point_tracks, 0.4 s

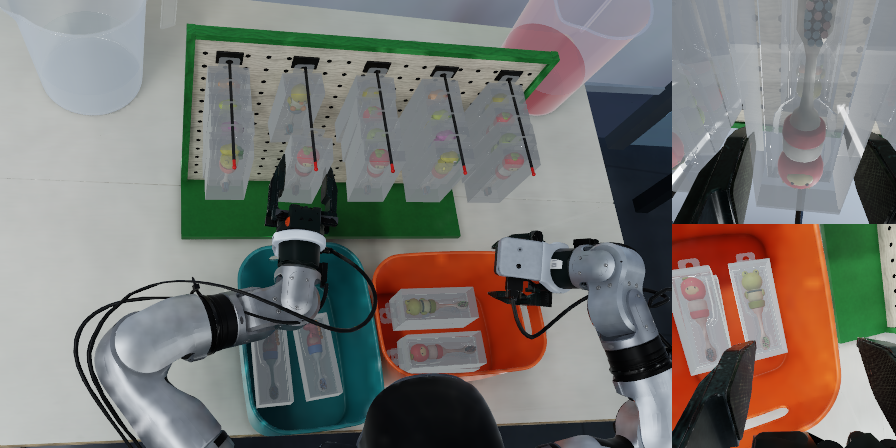R 220 63 896, -58 8 81, 12 -98 18, 60. L -38 -71 811, 5 -94 33, -97 -13 -21, 49. Camera 978, 23 -40 -89
0: (574.2, 268.1, 0.798)
1: (495.4, 299.2, 0.889)
2: (499.7, 241.4, 0.902)
10: (298.2, 259.8, 0.771)
11: (277.3, 162.4, 0.803)
12: (332.1, 170.6, 0.818)

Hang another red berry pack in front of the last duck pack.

0: (574.1, 268.0, 0.798)
1: (495.4, 299.0, 0.889)
2: (499.6, 241.2, 0.902)
10: (299.0, 210.4, 0.795)
11: (289.2, 120.4, 0.830)
12: (310.4, 122.6, 0.836)
